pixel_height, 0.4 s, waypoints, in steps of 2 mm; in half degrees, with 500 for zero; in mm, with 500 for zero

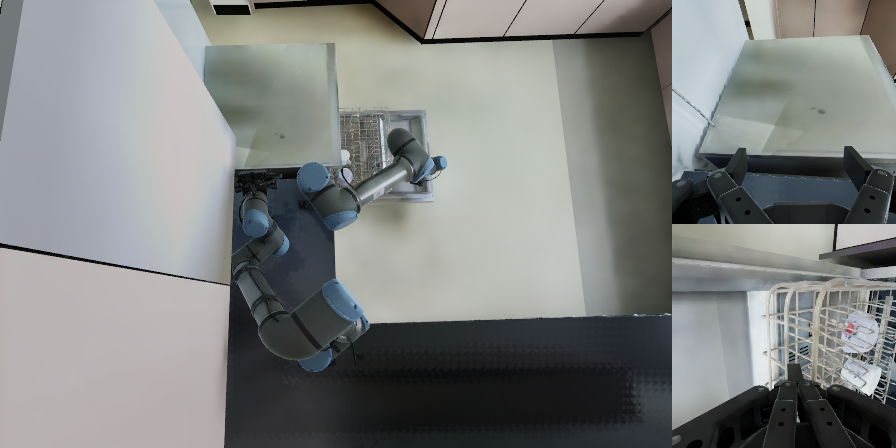R 336 2150 716, -67 74 3, -74 -67 -4, 0. L -285 1342 458, -15 62 77, 99 9 12, 87. Camera 2418, 0 98 20, 100 0 0

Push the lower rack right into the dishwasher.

R390175134500501503501 L256172538500500500501
